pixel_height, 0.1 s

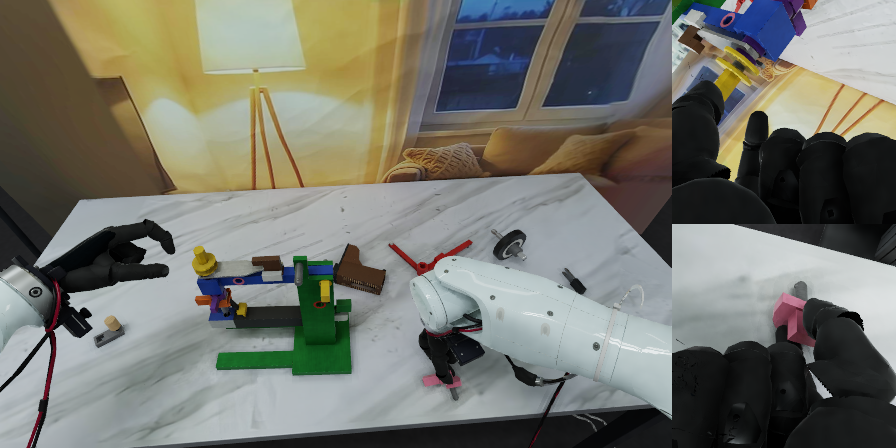R 193 673 287, -15 79 -60, -40 -60 -69, 16, tips 19 -132 199, 27 -142 195, -1 -111 118, 8 -116 107, 22 -114 97. L -266 422 359, 96 27 9, -12 10 99, 29, tips -14 137 198, -4 163 191, -10 125 107, -2 127 93, 8 125 80. Camera 704, -1 70 72, 100 2 0

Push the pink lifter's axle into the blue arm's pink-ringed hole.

R444375029500499500493t501498499i500502498 L140260296503499499503t501501500i500499500l500500500
